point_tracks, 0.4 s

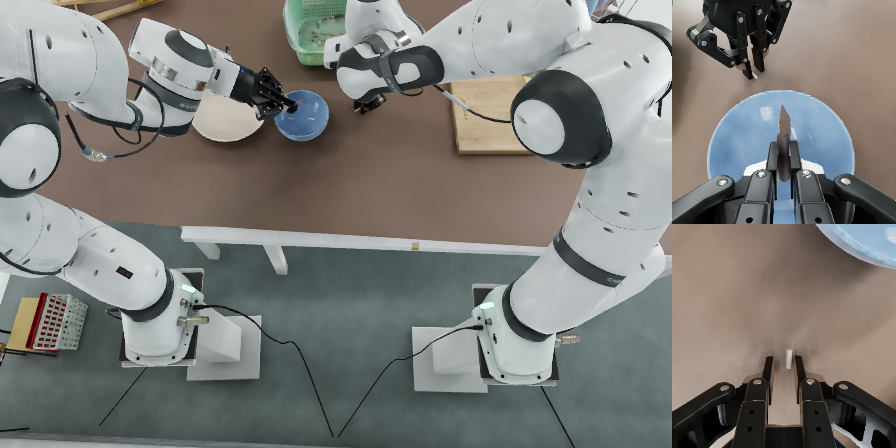R 64 -296 1096, 0 36 93, -68 -68 27, 21. L -105 -271 1005, 76 21 61, 4 93 -37, 11. Camera 923, 0 -37 -93
0: (364.1, 74.0, 0.984)
1: (366.8, 111.6, 1.090)
2: (355.7, 101.7, 1.101)
10: (244.2, 85.6, 0.932)
11: (290.6, 112.1, 0.999)
12: (290.5, 101.1, 1.011)

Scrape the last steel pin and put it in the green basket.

0: (364.1, 73.9, 0.984)
1: (364.8, 109.7, 1.093)
2: (357.6, 103.4, 1.100)
10: (244.2, 85.6, 0.932)
11: (290.6, 110.2, 1.001)
12: (290.5, 103.0, 1.009)
